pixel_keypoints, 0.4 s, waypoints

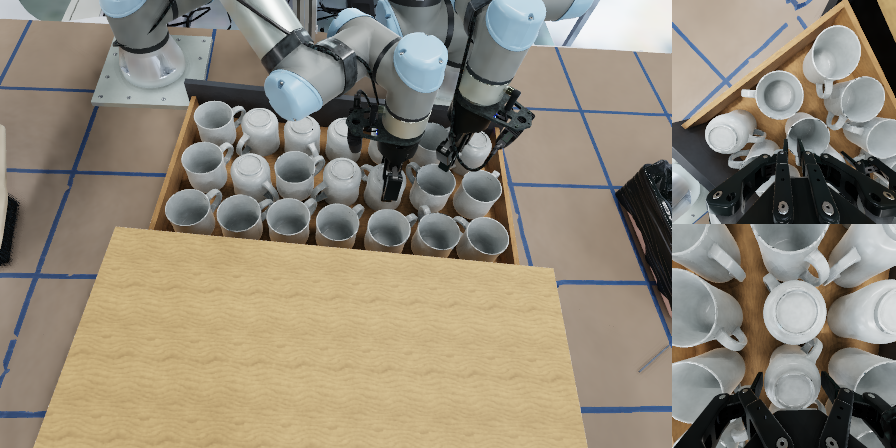R 101 -85 887, -7 49 87, 7 -87 50, 87. L 218 -121 855, -10 54 83, -64 61 -47, 18. Camera 795, 7 -49 -87

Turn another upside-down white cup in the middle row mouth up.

R561382500549459511550419489 L648334464607409461616390472
